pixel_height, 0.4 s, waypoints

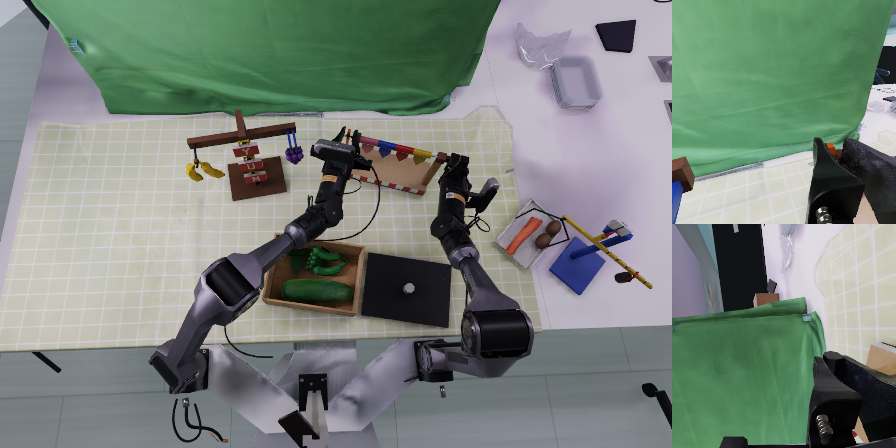R 337 860 439, 23 34 91, -7 94 -33, 17. L 79 836 492, 26 9 96, 96 -1 -27, 22. Camera 1045, 5 95 30, 100 -6 0

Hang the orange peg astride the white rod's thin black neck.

R454162189501499500522 L339146230501501499502
